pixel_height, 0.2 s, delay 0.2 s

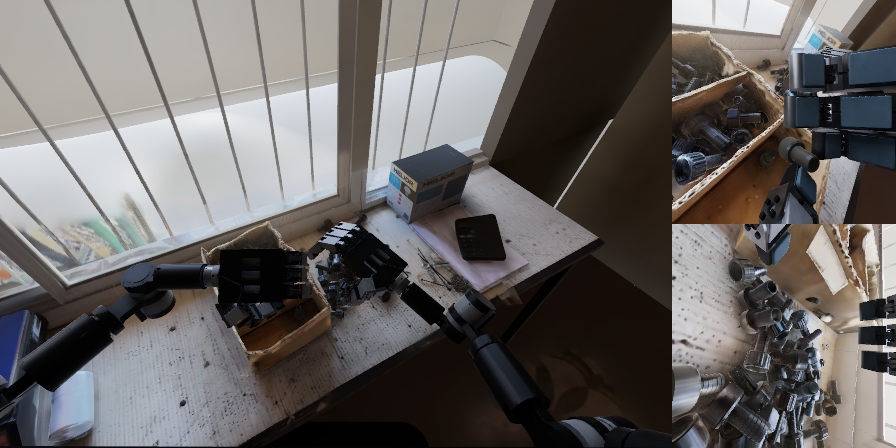R 3 696 482, -33 94 8, 20 15 -97, 114, tips -113 -41 144, -160 -172 131, -135 -193 130, -109 -213 121. L -107 626 396, 6 88 48, 78 -34 53, 0, tips -112 75 122, -96 95 110, -55 89 107, -33 107 96. Base. Camera 779, 0 70 71, 100 0 0

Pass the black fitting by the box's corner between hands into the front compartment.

R335283080t500499500i500500500m500500500r500500500 L288297153500500500500t499500500m500500500r500500500 B500500500
